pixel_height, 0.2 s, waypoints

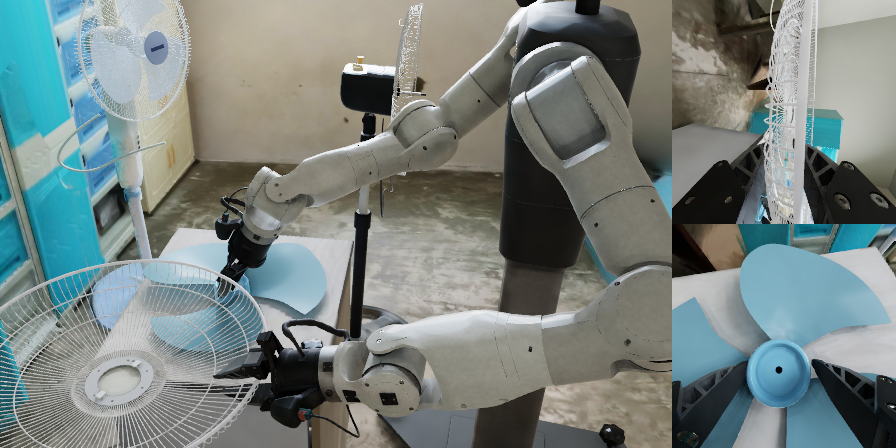R -216 811 1122, -44 89 13, 30 1 95, 80. L -154 672 694, -93 30 23, -29 -96 6, 25. Camera 845, 0 51 86, 100 0 0

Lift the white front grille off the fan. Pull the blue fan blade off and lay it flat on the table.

R233277053500501501502 L229381173500500500475
